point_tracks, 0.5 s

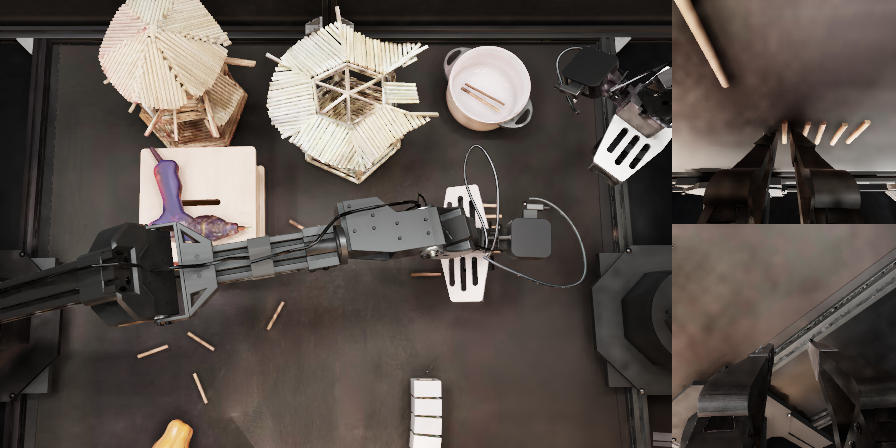R 358 -94 793, 1 18 98, 64 -76 13, 25. L 213 38 865, 54 14 83, 0 -99 16, 9. Camera 871, 1 -16 -99
0: (655.1, 120.6, 0.675)
1: (598.2, 165.2, 0.790)
2: (618.0, 139.8, 0.796)
10: (452.4, 241.2, 0.765)
11: (483.9, 240.4, 0.867)
12: (484.6, 260.6, 0.863)

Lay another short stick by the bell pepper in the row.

0: (655.1, 120.6, 0.675)
1: (597.9, 165.6, 0.790)
2: (618.2, 139.7, 0.796)
10: (431.0, 248.1, 0.719)
11: (467.1, 238.8, 0.822)
12: (467.6, 276.6, 0.814)
